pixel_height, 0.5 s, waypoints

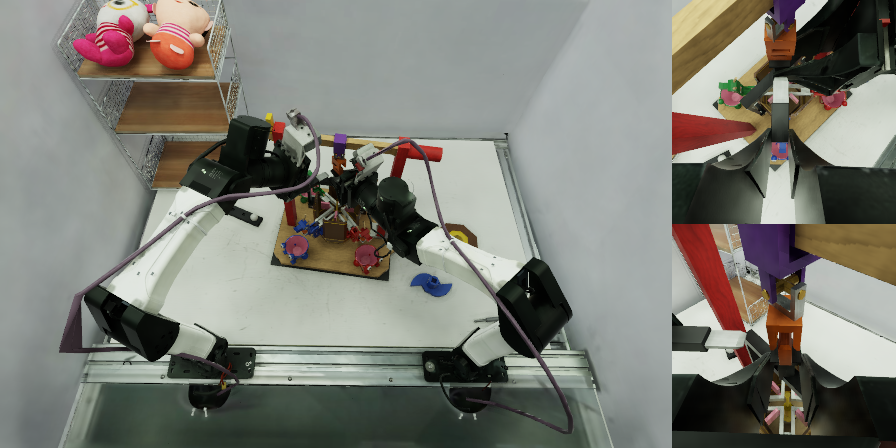R 26 690 538, -61 5 79, 79 -1 61, 26. L -52 643 483, 67 55 50, 61 -2 -79, 17. Camera 953, 2 86 51, 100 -3 0

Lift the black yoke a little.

R339171286503500505474 L308176323505501498483
